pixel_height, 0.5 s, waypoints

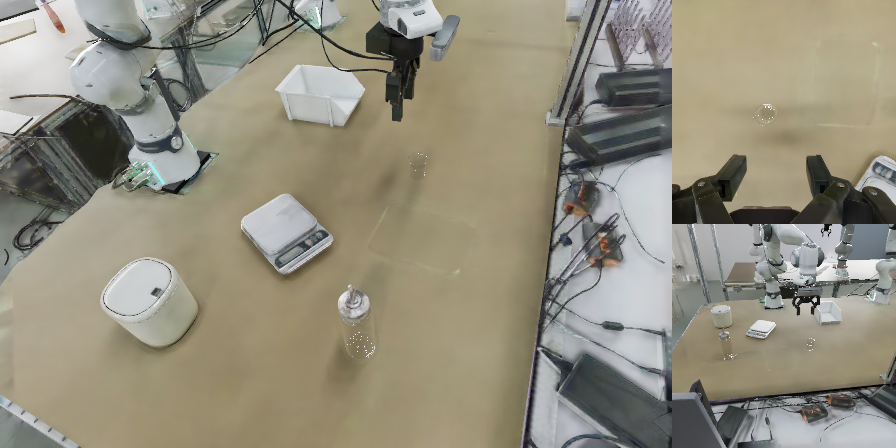R 91 505 768, 0 100 0, -40 1 -92, 64. Camera 731, -9 75 66, 99 11 0

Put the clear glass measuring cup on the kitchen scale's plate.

R418154075500500500500
